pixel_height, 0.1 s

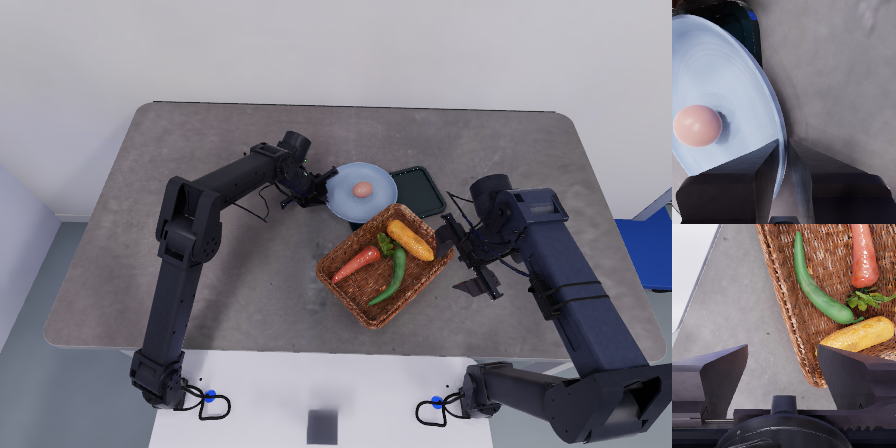R 225 679 317, -24 97 7, -42 -17 89, 60. L -18 820 579, 53 84 15, -81 55 -23, 5. Camera 858, 1 85 53, 100 -1 0

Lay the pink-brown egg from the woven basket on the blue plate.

R448270179500500500499 L325201032500499501495
